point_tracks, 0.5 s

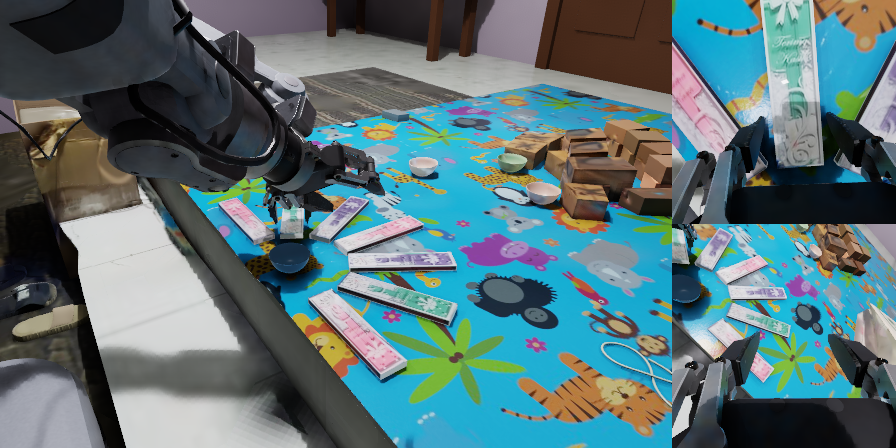R 23 -29 583, 53 25 81, 84 -25 -48, 72. L -98 -5 1052, -1 72 70, 100 -1 2, 61. Camera 530, 0 -87 -49
0: (296.2, 166.0, 0.486)
1: (323.6, 209.9, 0.605)
2: (388.7, 189.2, 0.562)
10: (288.1, 178.9, 0.969)
11: (310.0, 221.4, 1.053)
12: (273.0, 221.6, 1.052)

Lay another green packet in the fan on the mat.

0: (296.1, 166.0, 0.486)
1: (323.4, 210.0, 0.606)
2: (388.9, 189.2, 0.561)
10: (263.5, 141.3, 0.936)
11: (298.1, 186.8, 1.012)
12: (256.6, 187.9, 1.029)
